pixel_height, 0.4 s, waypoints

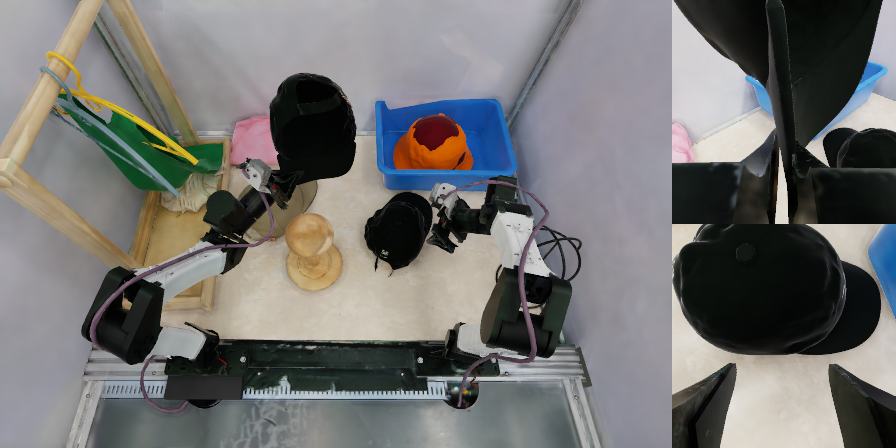R 238 845 475, -69 60 41, 42 -12 90, 77. L -106 686 538, 68 -23 70, 72 2 -70, 2. Camera 983, -2 87 50, 100 2 0

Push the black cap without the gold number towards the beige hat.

R440238103483493487503 L297171297500500500498
